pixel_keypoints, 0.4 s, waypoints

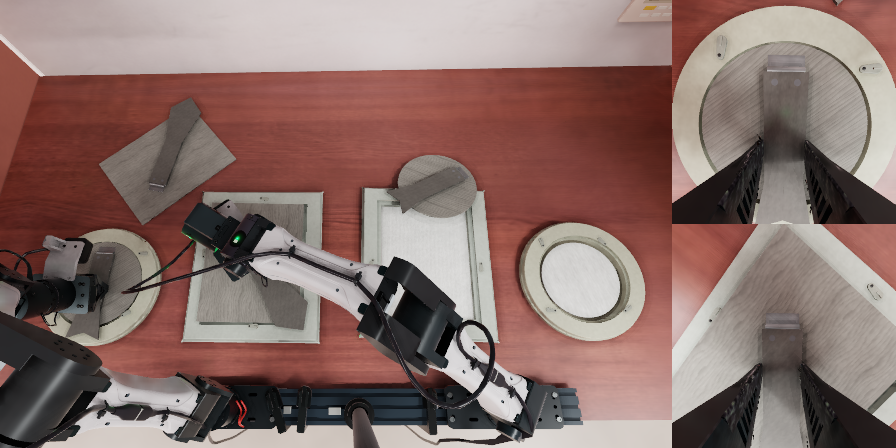R -178 56 791, -21 8 97, 79 -57 22, 40. L -477 125 770, 2 4 100, 100 5 -2, 39. Camera 795, -2 -34 -94

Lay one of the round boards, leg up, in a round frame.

R416547498414553505422544493 L213613496264599497254598496
